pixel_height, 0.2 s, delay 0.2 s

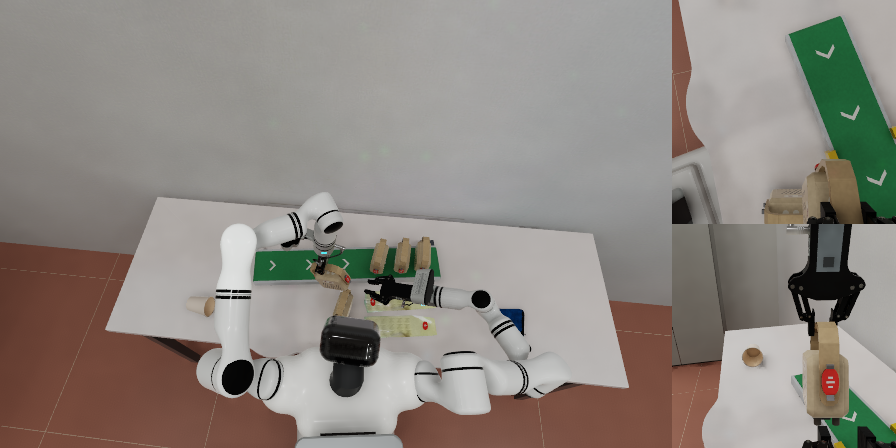R 83 1135 417, -86 41 30, 34 1 94, 26. L -60 1094 468, -8 100 3, 33 0 94, 22. Camera 1398, -2 87 49, 100 2 0

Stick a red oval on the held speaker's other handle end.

R371287262500500501501 L325266302501504500478
